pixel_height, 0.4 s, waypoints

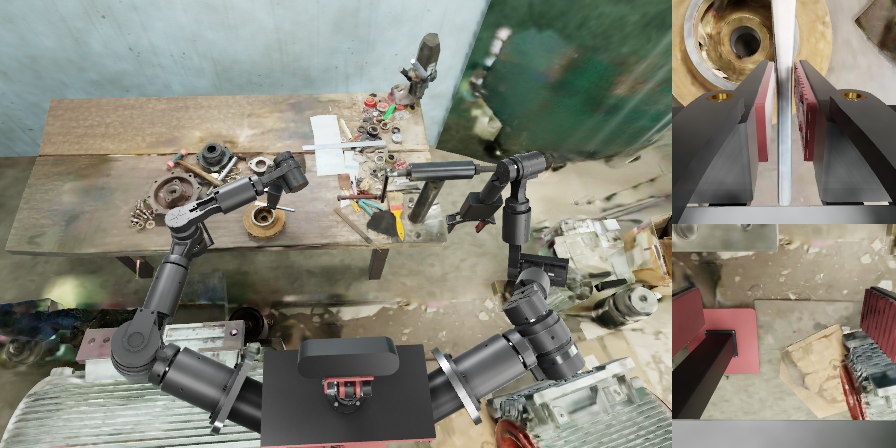R 435 1190 607, -2 100 3, 100 1 3, 86. L -216 1242 736, -22 96 16, 24 -11 96, 12. Camera 1343, 1 88 47, 100 -1 0

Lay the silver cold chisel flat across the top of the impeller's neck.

R463231153 L263207108505478505488
